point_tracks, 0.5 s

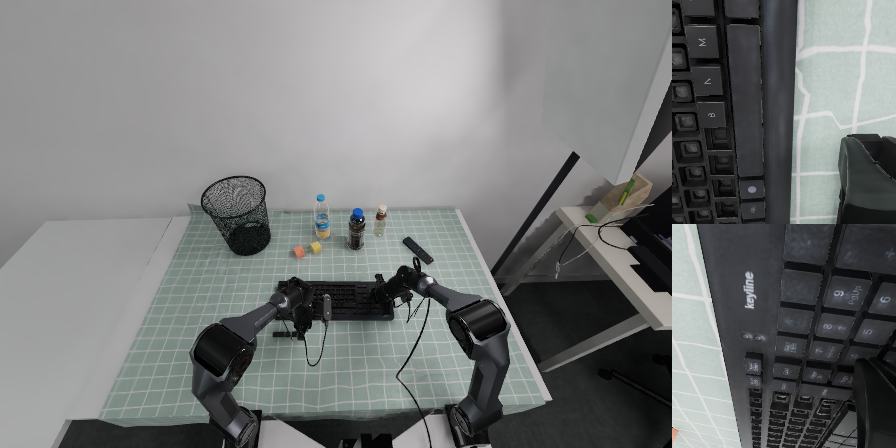R 126 273 940, -41 53 74, 9 84 -54, 0. L -102 334 869, -2 70 71, -1 71 -70, 13. Camera 918, 0 -67 -74
0: (390.6, 289.3, 0.851)
1: (371.0, 298.1, 0.945)
2: (372.0, 303.7, 0.935)
10: (302.3, 308.7, 0.783)
11: (304.4, 331.1, 0.857)
12: (305.4, 321.1, 0.881)

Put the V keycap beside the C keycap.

0: (392.5, 294.6, 0.860)
1: (374.3, 304.8, 0.953)
2: (375.4, 310.3, 0.942)
10: (304.0, 316.1, 0.798)
11: (306.4, 335.0, 0.878)
12: (306.9, 329.0, 0.891)
